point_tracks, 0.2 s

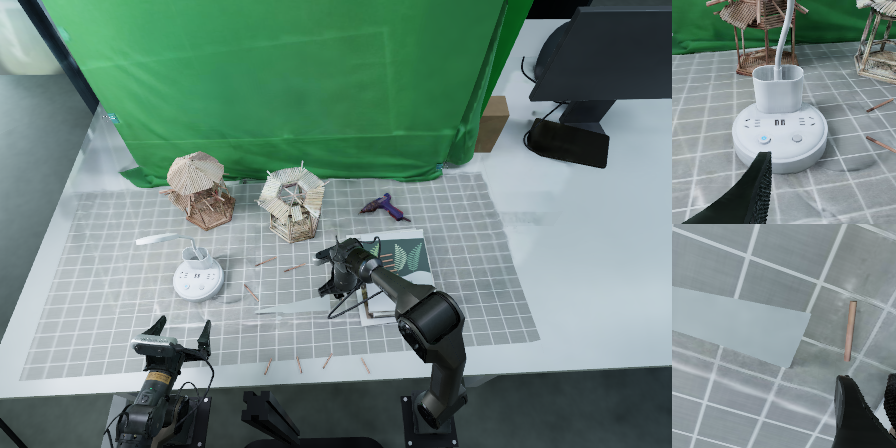R 19 185 1032, -2 54 84, 90 -36 25, 19. L -351 233 892, 8 -65 75, 100 10 -2, 100. Camera 1025, 2 -54 -84
0: (344.8, 273.6, 0.931)
1: (336.5, 295.5, 1.028)
2: (349.5, 289.8, 1.037)
10: (163.8, 372.9, 0.802)
11: (210.7, 326.7, 0.891)
12: (160.0, 321.5, 0.893)

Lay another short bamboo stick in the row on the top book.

0: (341.9, 272.0, 0.953)
1: (334.0, 293.6, 1.049)
2: (346.8, 287.9, 1.059)
10: (163.8, 372.8, 0.802)
11: (210.7, 326.7, 0.891)
12: (159.9, 321.5, 0.893)
